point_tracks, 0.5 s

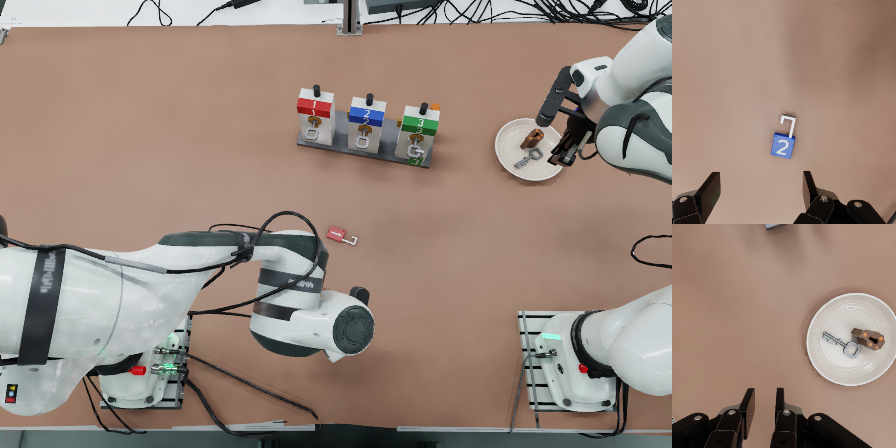R 476 -147 863, 3 31 95, 50 -82 26, 22. L -79 174 900, -28 8 96, -23 96 -14, 72. Camera 1043, -2 -32 -95
0: (588.1, 125.5, 0.749)
1: (552.8, 163.5, 0.858)
2: (559.8, 148.5, 0.869)
10: (312.8, 307.8, 0.785)
11: (295.8, 321.7, 0.893)
12: (305.6, 281.0, 0.906)

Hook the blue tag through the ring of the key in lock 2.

0: (588.0, 125.5, 0.749)
1: (552.8, 163.6, 0.858)
2: (559.9, 148.4, 0.869)
10: (308.3, 305.0, 0.836)
11: (280.2, 319.8, 0.928)
12: (296.0, 283.1, 0.955)
